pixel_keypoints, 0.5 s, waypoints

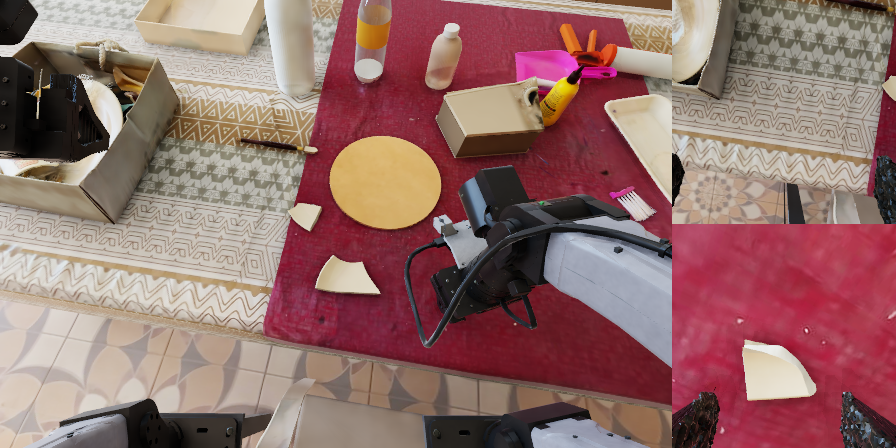R 191 116 536, -1 45 89, 95 -26 15, 61. L -269 -81 327, 0 2 100, 100 3 0, 94. Camera 551, 1 -46 -89

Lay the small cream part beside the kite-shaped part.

R651579525599628518643606517 L098291500
